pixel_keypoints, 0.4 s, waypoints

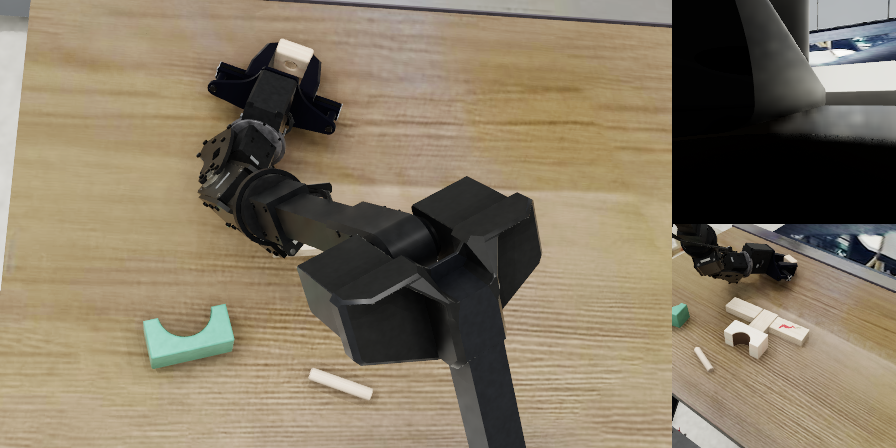R -38 -126 846, 22 -67 71, -94 -33 -2, 28. Camera 738, 15 -40 -90

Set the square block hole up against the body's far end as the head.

R414393479479265481434241481
